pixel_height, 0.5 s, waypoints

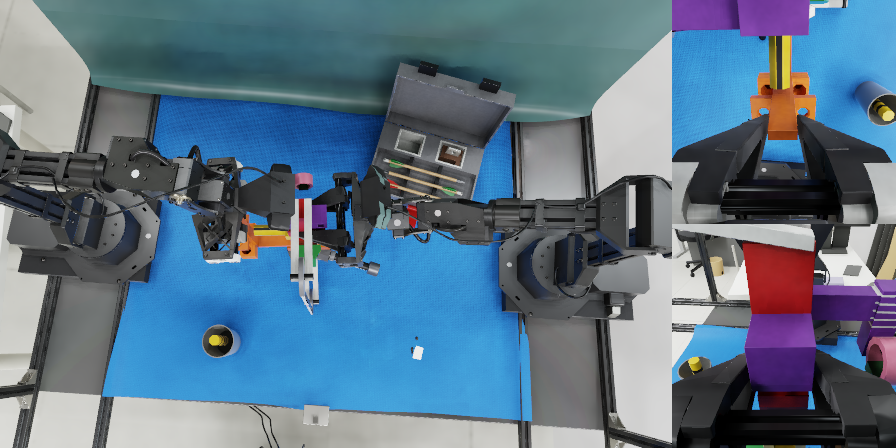R -49 755 198, -99 13 -4, -4 1 100, 30. L -144 741 192, 15 99 0, 2 0 -100, 20. Camera 1047, 1 97 25, 100 -1 0

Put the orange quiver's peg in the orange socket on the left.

R300223292500500500470 L241225291500499501480
